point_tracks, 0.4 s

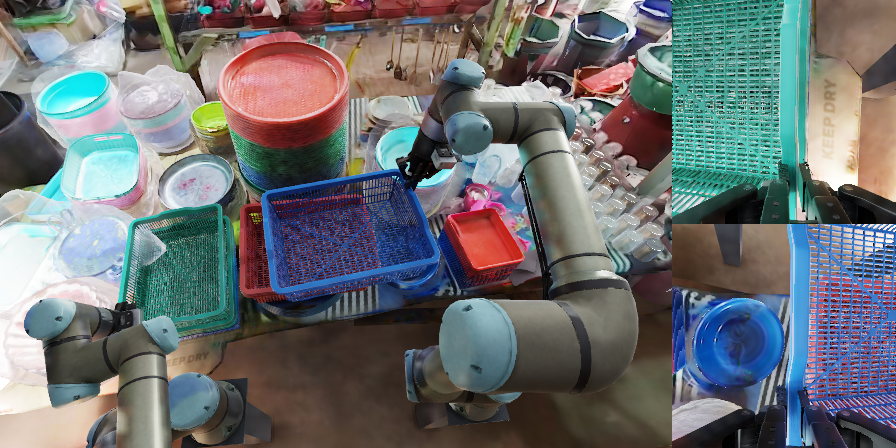R 194 -103 923, -19 61 77, -96 5 -28, 11. L -524 283 938, 2 36 93, 21 91 -35, 11. Camera 1702, -2 -57 -82
0: (428.1, 149.1, 0.831)
1: (415.4, 184.5, 0.927)
2: (404.8, 184.7, 0.919)
10: (110.7, 326.7, 0.826)
11: (138.6, 336.4, 0.933)
12: (138.5, 324.7, 0.944)

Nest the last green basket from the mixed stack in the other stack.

0: (375.1, 151.2, 0.830)
1: (366.2, 186.7, 0.925)
2: (359.1, 187.1, 0.919)
10: (123.9, 333.3, 0.871)
11: (149.0, 340.1, 0.980)
12: (148.8, 332.6, 0.987)
